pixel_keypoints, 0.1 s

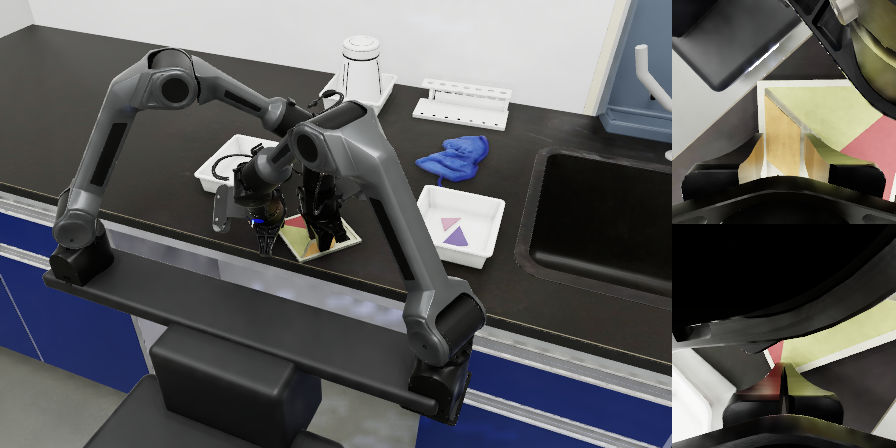R -119 -2 1145, 9 28 96, -7 96 -28, 0. L -32 29 1100, -1 78 62, -47 -55 69, 34. Camera 730, 0 -78 -62

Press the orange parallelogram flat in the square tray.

R428472501441494501441509500 L484444500479511498491532501
